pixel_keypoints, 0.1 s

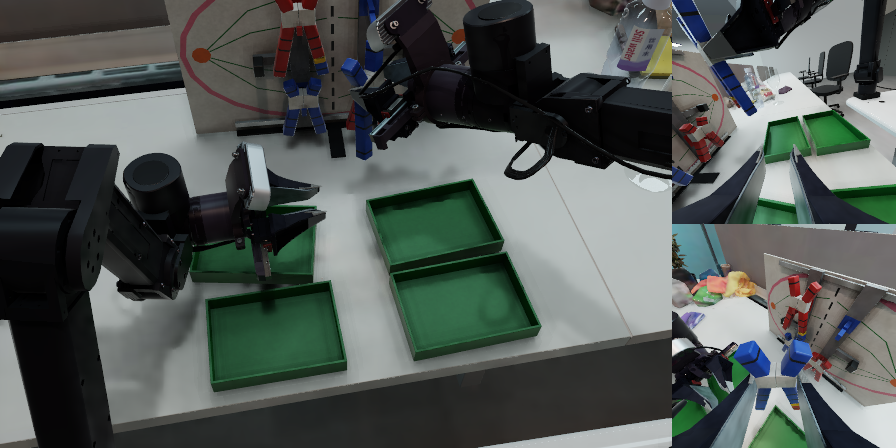R 42 -157 733, -70 -24 67, 63 -66 41, 41. L -23 -26 778, 98 -16 11, 19 88 -43, 28. Camera 715, 0 -61 -79

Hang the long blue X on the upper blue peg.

R588285515535234545552227516 L381490497485496494478438497
